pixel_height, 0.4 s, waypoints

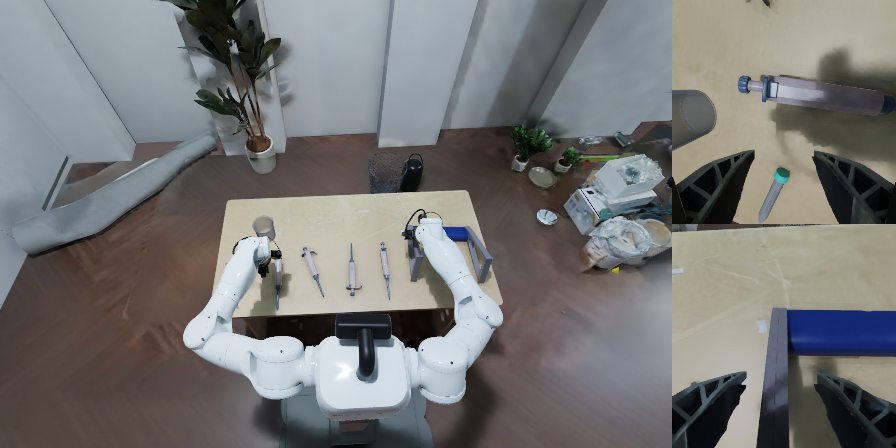R 318 1270 771, 1 87 49, 100 1 -4, 56. L -311 1285 663, -7 95 29, 16 30 -94, 48. Camera 1381, -1 83 55, 100 1 0

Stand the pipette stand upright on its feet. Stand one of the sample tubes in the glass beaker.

R415237110500500501499 L256262091472529539499
